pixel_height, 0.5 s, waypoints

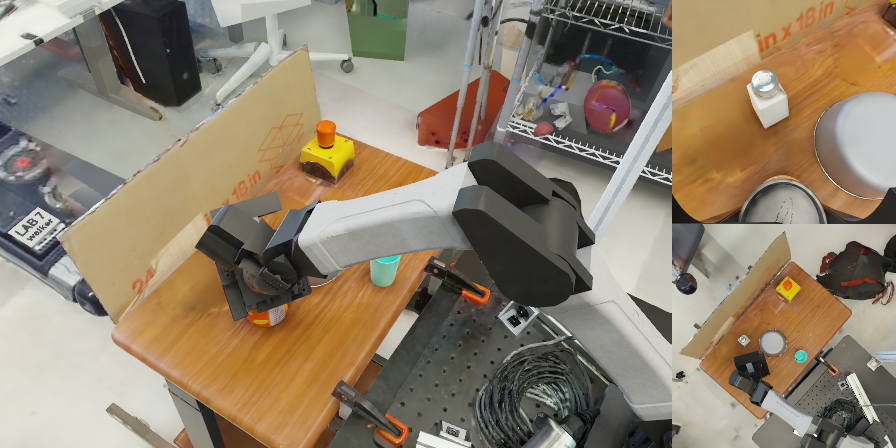R -101 680 477, -25 77 58, 91 -1 41, 63. Camera 706, 1 73 68, 100 -1 0

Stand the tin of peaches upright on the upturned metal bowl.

R266286059500498499485
